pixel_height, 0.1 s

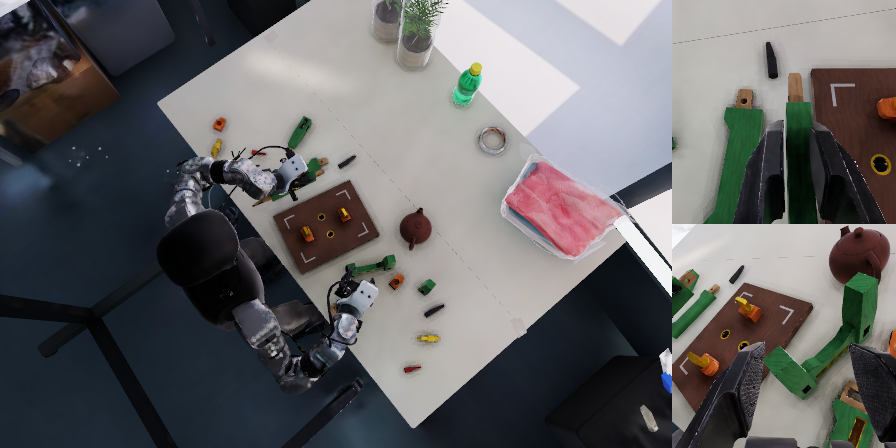R 55 1129 169, 30 47 83, 84 29 -47, 55. L -77 1160 444, 70 60 37, 46 0 -89, 14. Camera 1257, -1 97 26, 100 1 0

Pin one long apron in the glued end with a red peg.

R382283127506467488501 L310177096500500500486
